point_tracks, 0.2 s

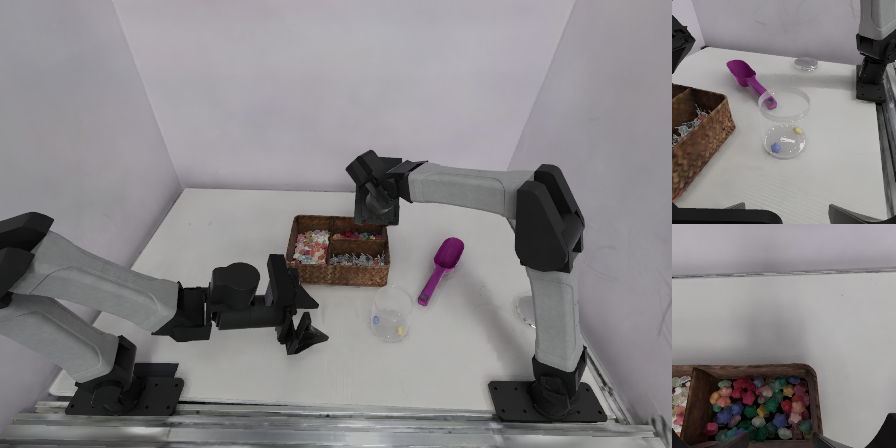R 96 -1 840, 1 6 100, 100 6 -2, 55. L -37 197 653, 90 7 42, 29 64 -72, 73. Camera 678, 1 -75 -66
0: (378.8, 219.9, 0.721)
1: (358.8, 222.6, 0.841)
2: (387.8, 224.4, 0.840)
10: (257.5, 325.7, 0.603)
11: (323.6, 343.0, 0.620)
12: (312.2, 303.2, 0.687)

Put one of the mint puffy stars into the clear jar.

0: (376.3, 218.0, 0.739)
1: (358.1, 220.6, 0.861)
2: (386.6, 221.9, 0.858)
10: (257.6, 325.7, 0.603)
11: (323.6, 343.0, 0.620)
12: (312.2, 303.2, 0.687)
